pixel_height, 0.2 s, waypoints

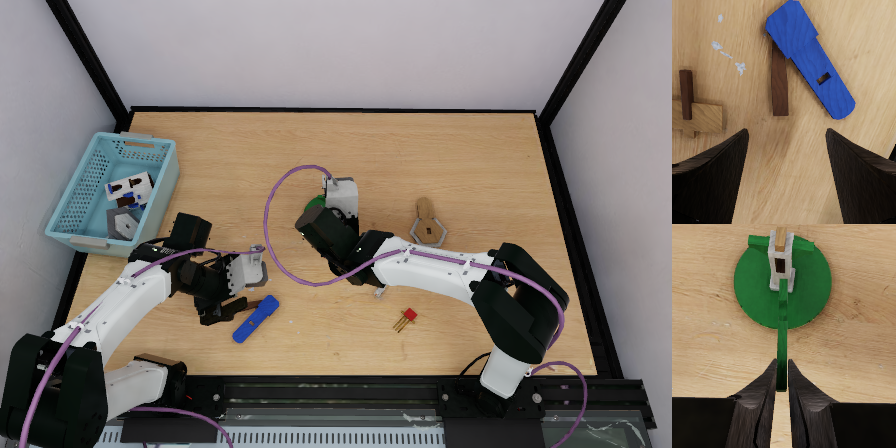R 8 849 463, -8 60 80, 100 1 9, 8. L -210 900 332, 49 87 10, 23 -1 -97, 63. Camera 963, 1 87 50, 100 -1 0

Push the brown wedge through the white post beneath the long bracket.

R334234115500499500492 L229302063499500501501
